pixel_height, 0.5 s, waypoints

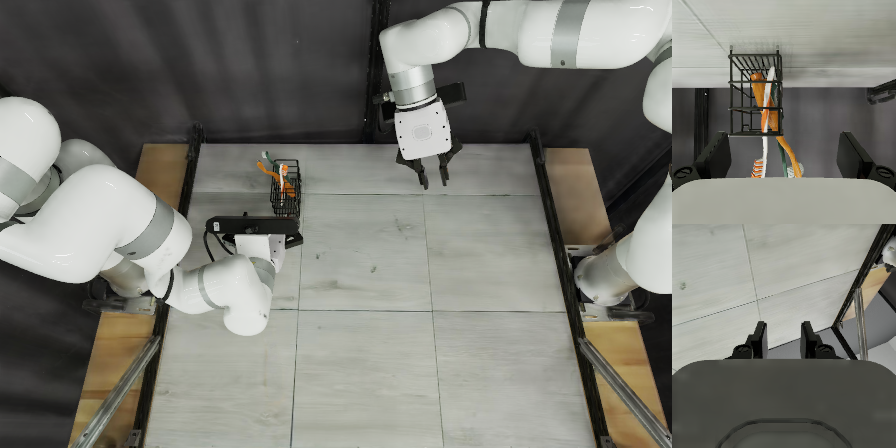R 201 752 460, 31 74 -60, 92 -38 0, 30. L -154 875 439, 1 42 91, -100 0 1, 89. Camera 981, 0 90 43, 100 0 0

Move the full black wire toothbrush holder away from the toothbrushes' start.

R435180229500500500501 L245211128500500500499
